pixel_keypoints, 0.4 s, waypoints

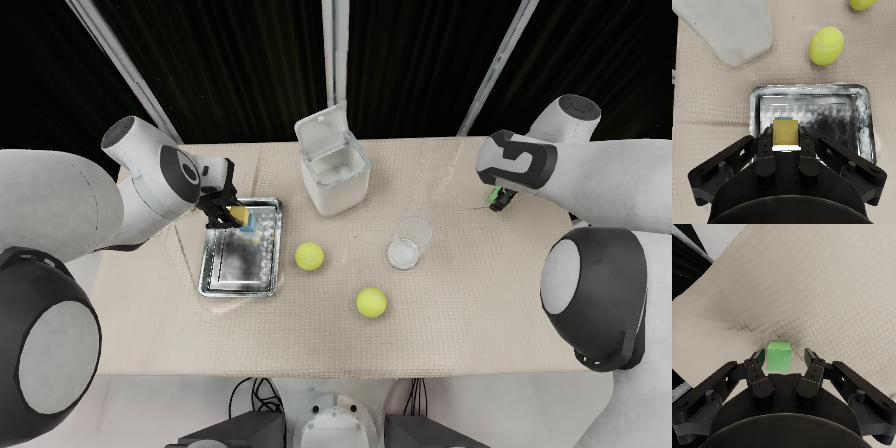R 418 -70 914, 1 39 92, -58 75 -31, 64. L -235 -22 857, 35 38 86, -3 92 -40, 32. Camera 853, -1 -39 -92

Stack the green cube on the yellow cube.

R684419512666448504659465519 L371452506405491512406479497
